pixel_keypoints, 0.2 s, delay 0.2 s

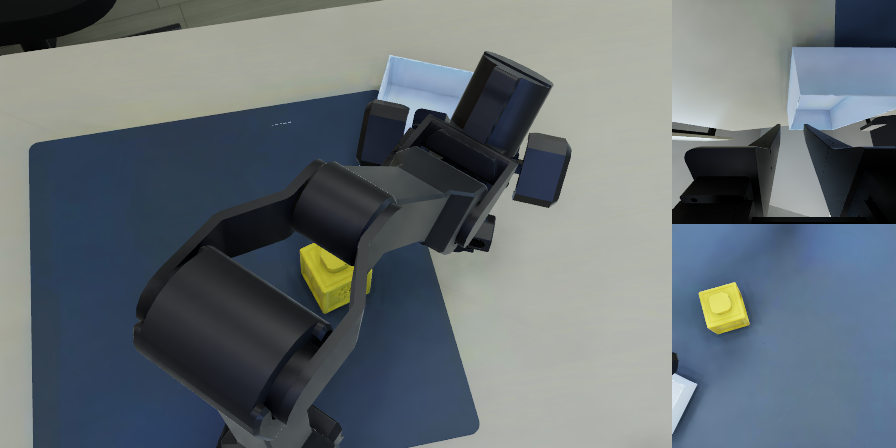R 128 -90 775, 18 -33 93, -97 -22 11, 27. Camera 702, 1 -48 -87

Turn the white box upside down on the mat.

R616432527646391523597375523
